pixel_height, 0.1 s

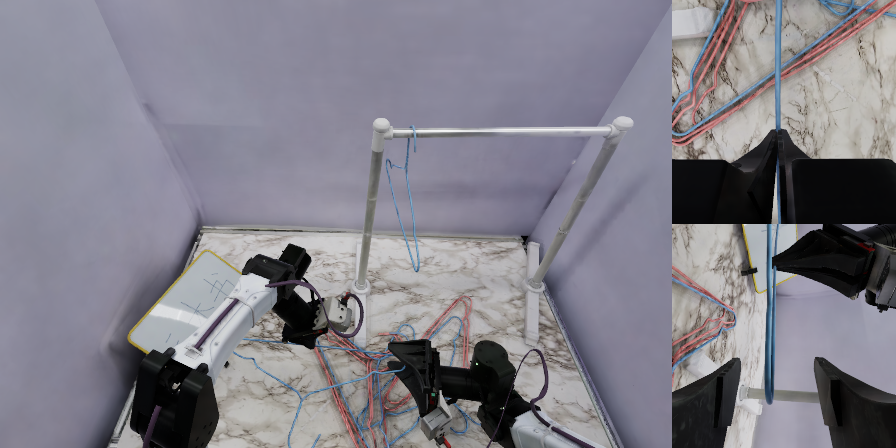R 128 719 300, -98 12 16, -10 -98 16, 63. L -45 741 345, 56 81 -17, -16 -10 -98, 3. Camera 896, 1 72 69, 100 -1 0

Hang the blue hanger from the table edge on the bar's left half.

R394360175499501499501 L313344154500500501497
